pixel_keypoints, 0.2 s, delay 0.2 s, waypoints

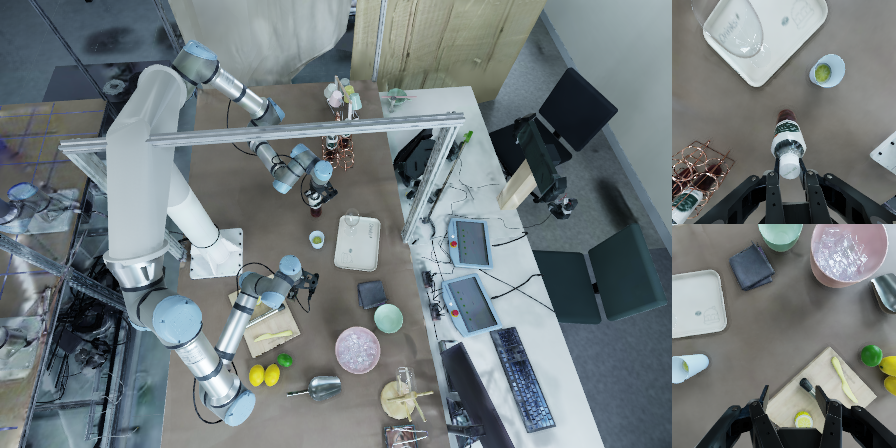R -170 290 1605, 0 46 89, -27 86 -44, 71. L -109 -156 1810, -19 23 96, -76 58 -29, 30. Camera 1770, 0 -46 -89

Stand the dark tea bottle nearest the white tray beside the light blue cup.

R459585500465581502459614498 L481443500474458501480452498
